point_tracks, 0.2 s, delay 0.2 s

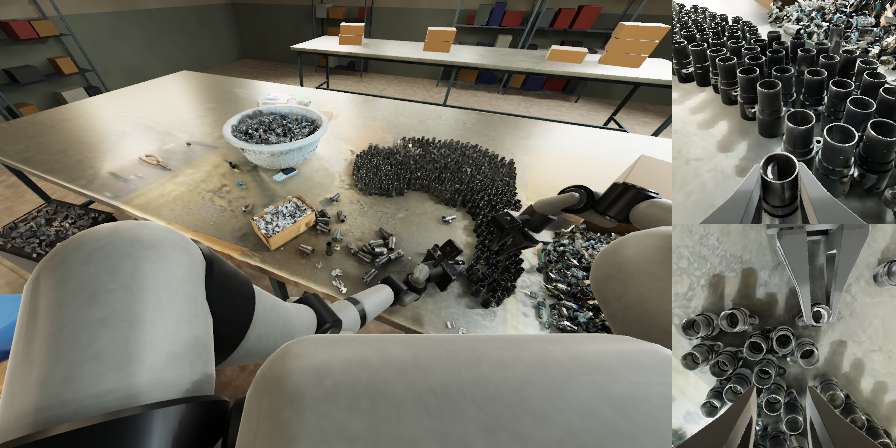R 419 67 605, -33 72 61, -25 -69 68, 27. L 361 120 686, 93 -11 35, 33 67 -67, 18. Base. Camera 610, 0 -70 -71
0: (538.6, 215.6, 0.532)
1: (505.2, 257.3, 0.589)
2: (492.1, 243.3, 0.621)
10: (426.9, 272.9, 0.644)
11: (464.0, 270.4, 0.674)
12: (455.2, 260.2, 0.699)
base: (0.000, 0.000, 0.000)

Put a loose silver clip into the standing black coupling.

0: (538.6, 215.6, 0.532)
1: (505.4, 257.5, 0.589)
2: (492.0, 243.2, 0.621)
10: (426.9, 273.7, 0.645)
11: (466.0, 273.4, 0.669)
12: (453.6, 259.1, 0.704)
